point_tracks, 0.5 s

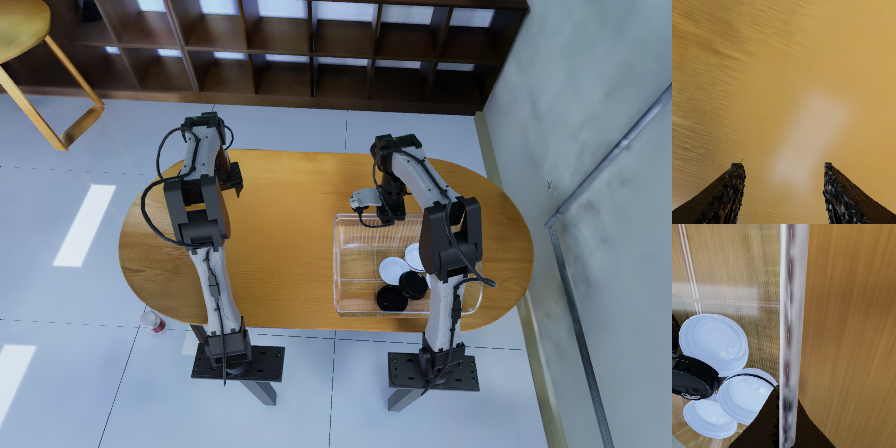R 134 -5 992, 0 62 78, 1 -78 62, 3. L -299 -79 1048, -2 55 84, 94 -27 19, 49. Camera 956, 2 -54 -84
0: (392.4, 190.6, 0.898)
1: (387.2, 225.6, 0.985)
2: (386.6, 218.8, 1.000)
10: (217.6, 166.5, 0.948)
11: (240.4, 192.5, 1.055)
12: (215.7, 198.7, 1.042)

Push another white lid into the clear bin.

0: (391.4, 191.6, 0.911)
1: (385.3, 225.4, 0.999)
2: (384.9, 219.6, 1.011)
10: (217.6, 166.5, 0.948)
11: (240.3, 192.5, 1.055)
12: (215.8, 198.7, 1.042)
